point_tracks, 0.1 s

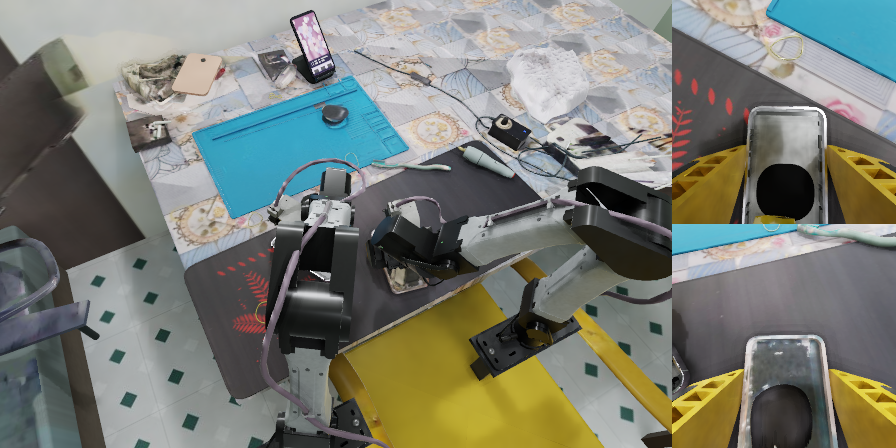R 125 41 922, -19 -13 97, 97 -20 16, 78. L -83 39 926, -45 21 87, 53 -72 45, 75. Camera 826, 1 -52 -85
0: (415.6, 254.4, 0.806)
1: (372.8, 248.0, 0.914)
2: (416.4, 238.3, 0.930)
10: (320.7, 231.2, 0.822)
11: (309.6, 226.1, 0.948)
12: (284.0, 259.0, 0.905)

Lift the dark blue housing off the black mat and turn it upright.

0: (423.4, 247.9, 0.779)
1: (376.4, 237.7, 0.881)
2: (414.9, 230.8, 0.903)
10: (320.6, 233.9, 0.823)
11: (308.3, 231.9, 0.946)
12: (286.3, 260.2, 0.908)
